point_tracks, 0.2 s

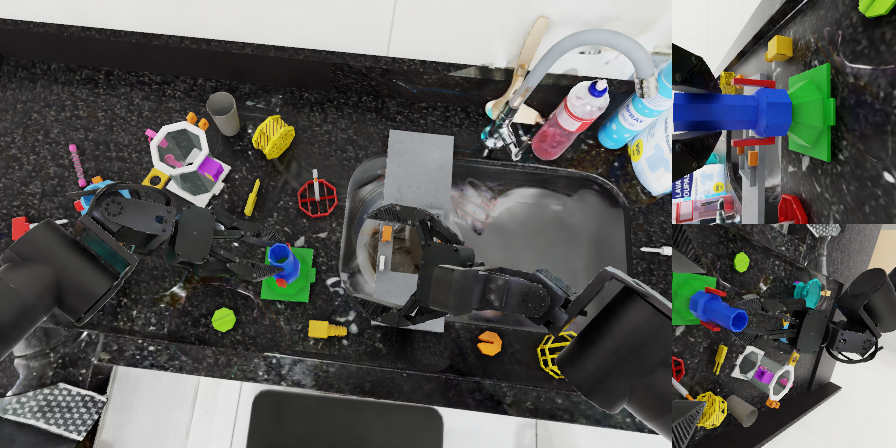R 23 42 687, -82 -16 55, 16 -99 -4, 103. L -94 53 785, 86 25 45, 11 -94 31, 34. Camera 884, 0 -31 -95
0: (434.1, 273.2, 0.621)
1: (345.5, 298.6, 0.689)
2: (360.1, 210.5, 0.684)
10: (201.2, 239.7, 0.731)
11: (278.5, 241.1, 0.794)
12: (273.6, 274.2, 0.777)

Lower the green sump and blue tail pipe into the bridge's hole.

0: (451.3, 277.9, 0.587)
1: (358.0, 298.8, 0.662)
2: (374.2, 207.5, 0.647)
10: (201.1, 239.7, 0.731)
11: (277.7, 245.4, 0.792)
12: (274.2, 269.5, 0.779)
